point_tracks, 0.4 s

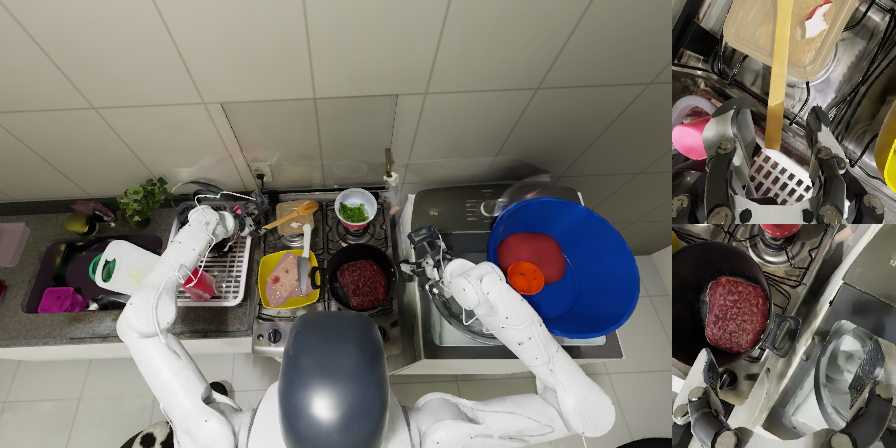R 240 93 977, -32 -18 93, 88 -43 21, 119. L -263 2 1197, 47 -1 88, 58 76 -30, 43. Camera 1201, -1 -46 -89
0: (443.9, 268.7, 0.865)
1: (398.6, 267.0, 0.962)
2: (437.8, 245.4, 0.992)
10: (237.7, 224.9, 1.091)
11: (266.8, 231.3, 1.187)
12: (257.7, 217.8, 1.206)

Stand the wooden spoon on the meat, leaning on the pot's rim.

0: (443.8, 268.7, 0.865)
1: (398.3, 267.1, 0.962)
2: (438.0, 245.3, 0.992)
10: (234.1, 224.4, 1.099)
11: (264.0, 230.9, 1.193)
12: (255.5, 216.8, 1.212)
